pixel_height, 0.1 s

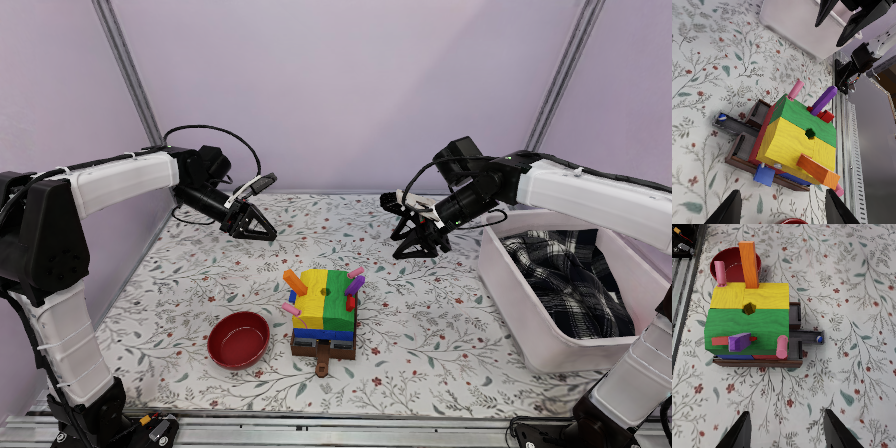R 120 435 453, -71 71 5, 5 -2 100, 49. L -140 439 493, 85 50 -17, 17 -55 -82, 55. Camera 649, 0 64 77, 100 1 0

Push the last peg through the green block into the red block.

done
